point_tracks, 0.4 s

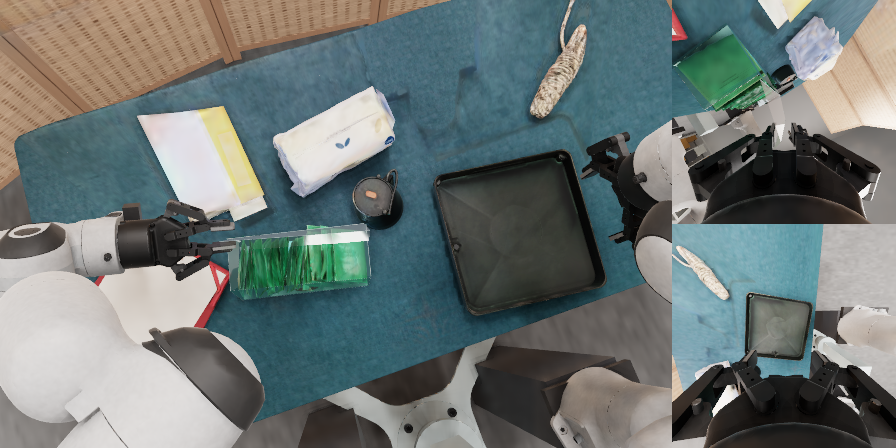R 367 -27 732, 0 22 98, 33 92 -21, 85. L -182 19 860, 97 -9 20, -2 -95 -33, 24. Camera 1022, 0 -20 -98
0: (654.0, 178.1, 0.615)
1: (586.6, 170.4, 0.743)
2: (619.6, 240.1, 0.721)
10: (145.3, 243.2, 0.835)
11: (221.9, 223.2, 0.853)
12: (224.3, 248.7, 0.867)

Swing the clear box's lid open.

10: (145.7, 208.0, 0.867)
11: (220.0, 187.2, 0.896)
12: (221.8, 221.6, 0.882)
